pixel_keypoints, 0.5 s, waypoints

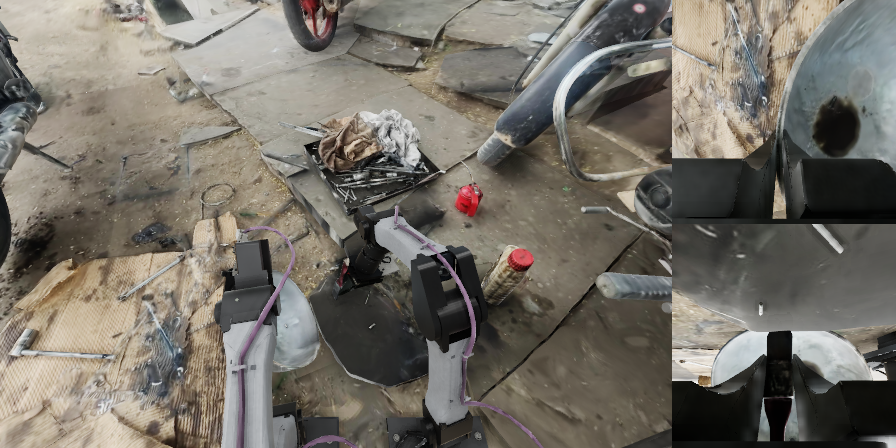R 16 173 805, -32 71 62, 38 70 -60, 24. L -229 183 634, -56 12 82, 82 14 55, 4. Camera 763, 1 -64 -77

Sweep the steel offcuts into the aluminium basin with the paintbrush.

R531532529512571514516580534 L412638500398627497390627503
